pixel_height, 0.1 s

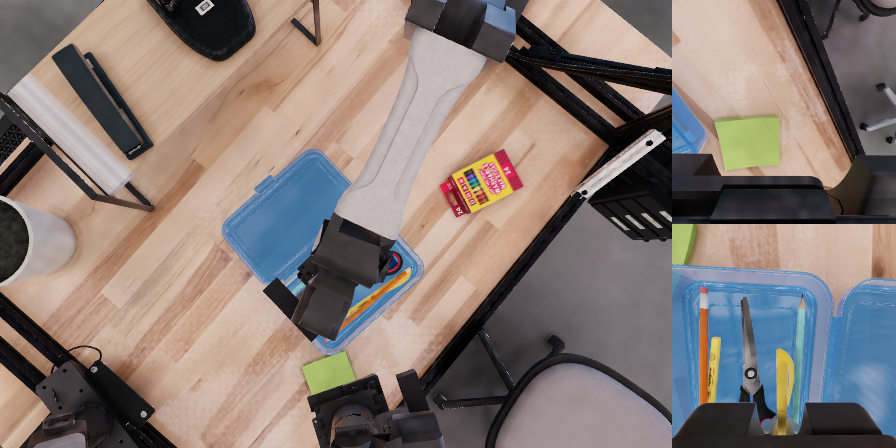R 31 694 -2, -9 99 -13, -70 3 71, 7. L -12 662 -252, 3 99 -11, 32 -11 -94, 47. Camera 723, 1 100 6, 100 -1 0

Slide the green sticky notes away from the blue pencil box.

R348250031500503502493 L321419070500500498499
